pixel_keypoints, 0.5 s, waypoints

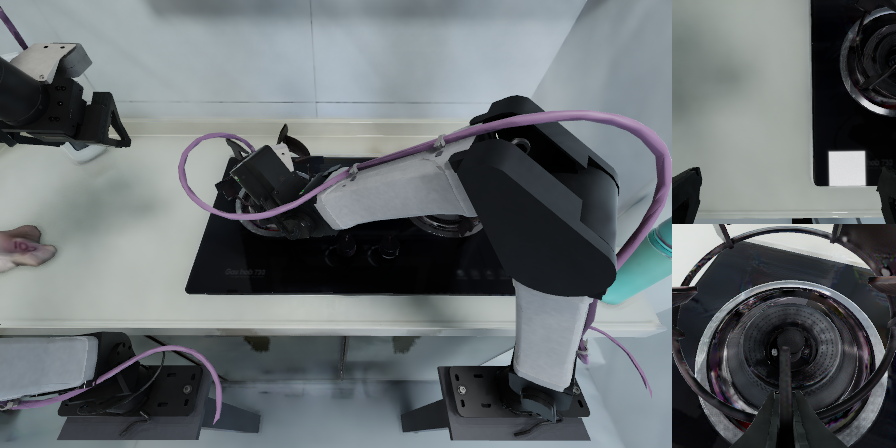R -116 -60 595, -28 -25 93, 94 -26 22, 5. L -351 -121 413, -1 17 98, 100 2 0, 90. Camera 544, 0 -60 -80

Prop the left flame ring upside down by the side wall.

R466429376448415394458412394 L267325695352402634295393639
